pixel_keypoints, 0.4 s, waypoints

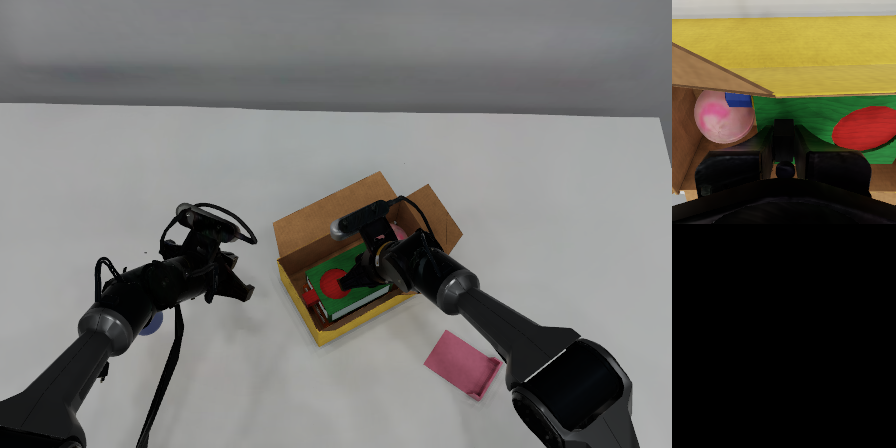R 57 65 1016, -19 8 98, -88 43 -20, 14. L -159 56 940, 29 -11 95, -87 -45 21, 0. Camera 1065, 1 -41 -91

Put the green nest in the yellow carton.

R554558509540558507529566509 L353577500388550500399559500
